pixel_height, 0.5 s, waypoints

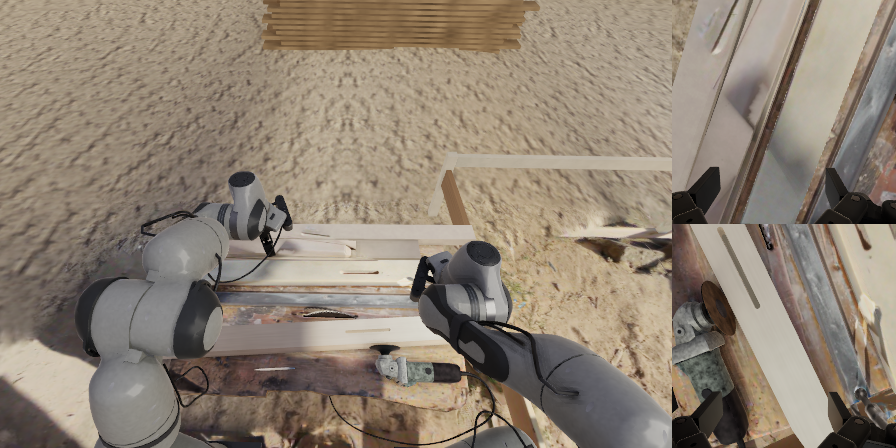R 283 932 435, -7 99 11, 38 -8 92, 88. L -222 971 694, 7 99 10, 34 7 -94, 88. Camera 1150, 0 78 63, 100 -1 0

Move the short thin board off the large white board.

R422318141489451489500 L288239093490542509500
